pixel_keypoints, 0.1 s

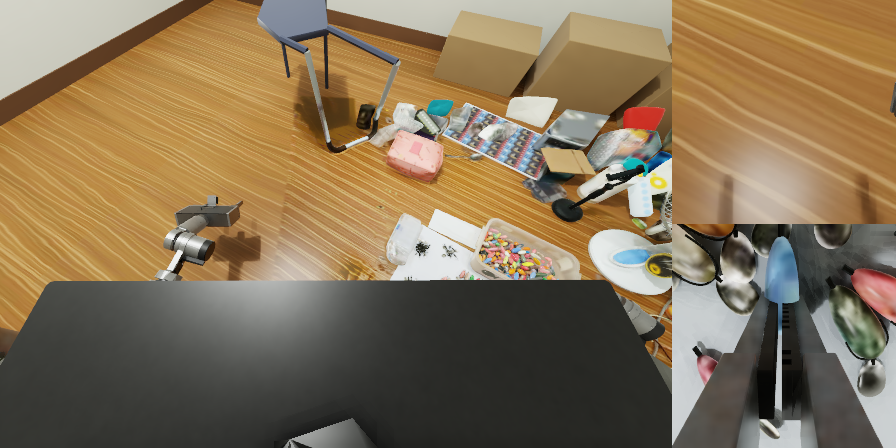R 580 303 771, 0 46 89, 15 88 -45, 2. L -401 -77 844, -1 -38 92, 100 1 2, 92. Base. Camera 833, 1 -46 -89

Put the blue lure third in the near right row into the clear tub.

R698627500670630497671637503 L376485500 B500500500
